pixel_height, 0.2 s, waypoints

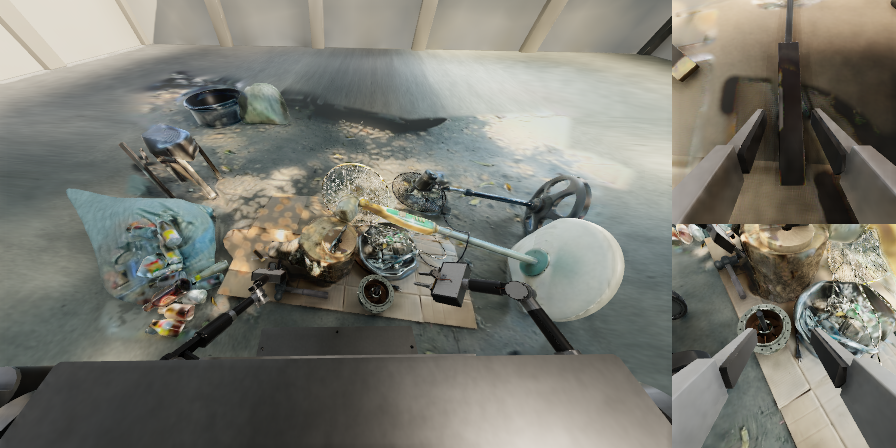R 335 738 299, -58 71 41, 58 0 82, 45. L -350 1029 473, 2 78 63, 100 4 -8, 37. Base. Camera 1085, 0 79 62, 100 1 0

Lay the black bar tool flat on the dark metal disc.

R420279347500500500499 L277270056500500500463 B500500500
